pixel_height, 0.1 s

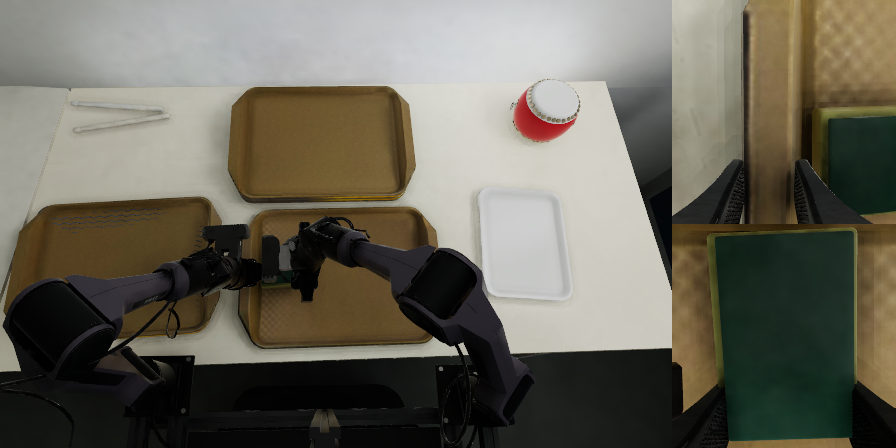R -59 917 249, -25 97 1, -5 -2 100, 56. L -171 904 238, 9 96 26, 99 -10 4, 27. Camera 942, 2 93 36, 100 -2 0

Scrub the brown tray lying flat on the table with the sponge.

R300291018497503499459 L245273039500500500473
